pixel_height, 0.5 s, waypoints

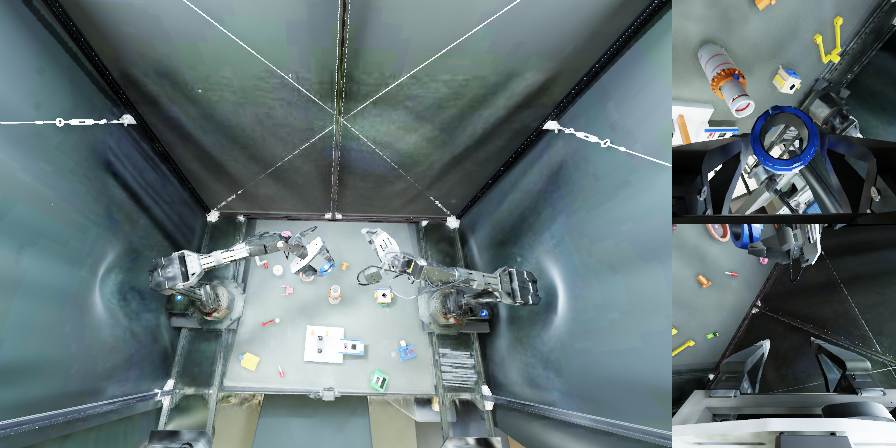R 139 842 350, -53 56 64, -47 -82 33, 63. L -2 987 293, 69 71 -16, 67 -53 52, 54. Camera 1252, 3 90 43, 100 -3 0

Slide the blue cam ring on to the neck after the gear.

R358259394517484515501 L330268324478493474488
